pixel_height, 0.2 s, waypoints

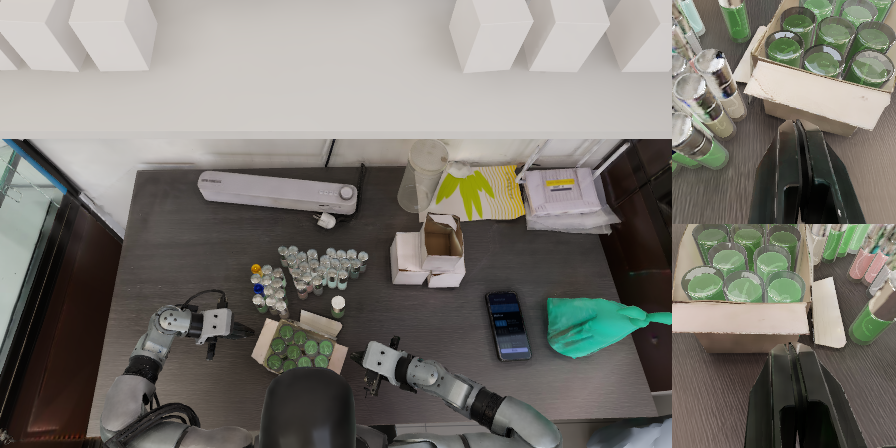R 49 932 127, -79 54 29, 33 -1 94, 0. L -175 939 176, 84 54 -3, -4 1 -100, 0. Camera 1038, 1 91 42, 100 -1 0

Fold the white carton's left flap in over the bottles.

R354357088499500498500 L252337080499499502500
